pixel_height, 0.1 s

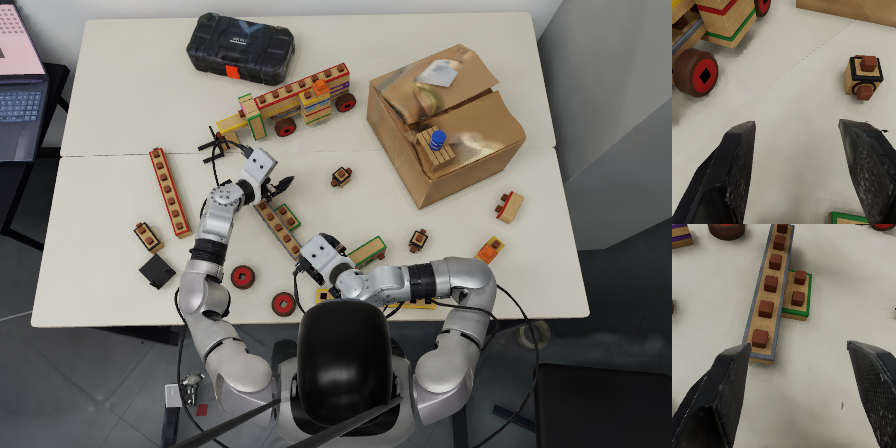R -58 935 266, -53 55 65, 70 -15 70, 55. L -128 941 438, 61 50 62, 71 0 -70, 47. Camera 1034, -1 95 32, 100 1 0

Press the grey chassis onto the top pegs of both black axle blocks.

R305246083486511500501 L282172092500500500502
